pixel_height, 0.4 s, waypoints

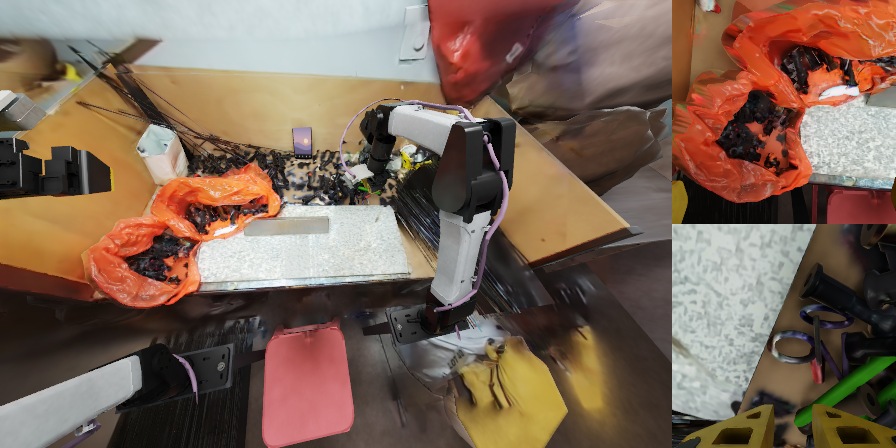R 152 473 447, 1 100 0, -46 0 89, 18. L -391 242 196, -9 89 45, 98 0 19, 94. Camera 550, 7 85 53, 100 -8 0

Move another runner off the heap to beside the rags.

R369182092507499505499 L065187308500500500501
